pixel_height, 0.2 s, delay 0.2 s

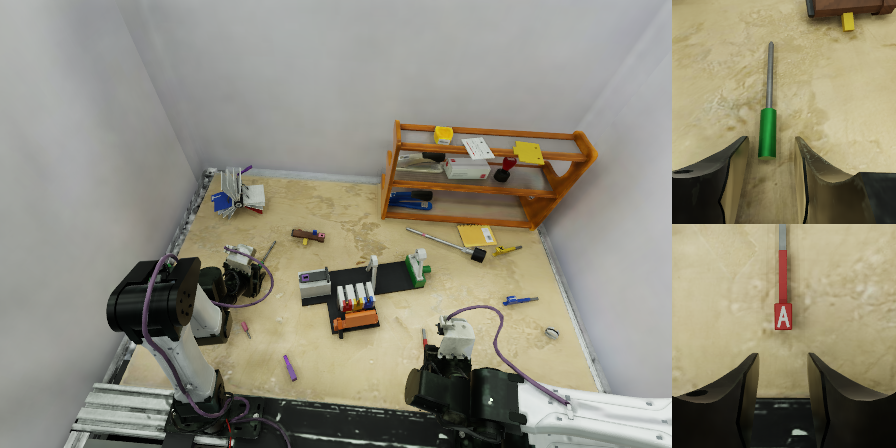R 227 746 178, 6 75 66, 100 -1 -7, 39. L -210 797 457, 34 31 89, 93 1 -36, 36. Camera 819, 1 79 62, 100 -2 0

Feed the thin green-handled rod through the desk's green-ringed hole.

R436373073500500500501 L257269018499498500501
